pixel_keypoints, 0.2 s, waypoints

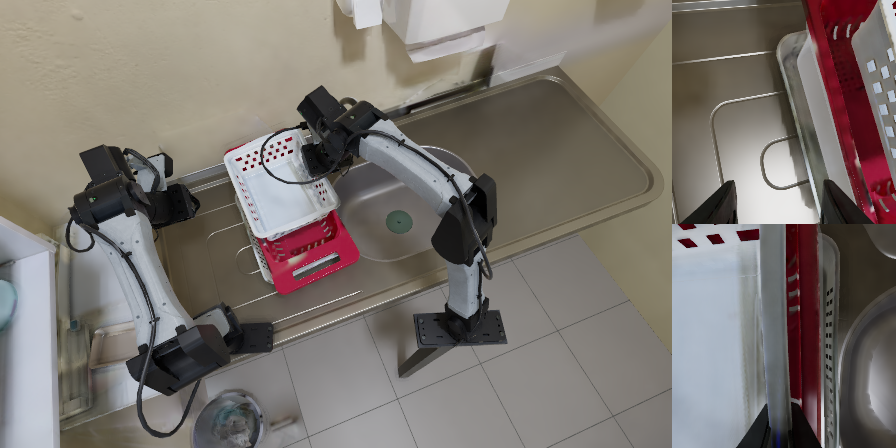R -46 -130 846, -34 16 93, 88 -28 37, 8. L -311 -37 756, 13 -8 99, 95 -27 -15, 39. Camera 904, -2 -47 -88

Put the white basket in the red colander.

R499392510478419510486417506 L314477500365467499337479500
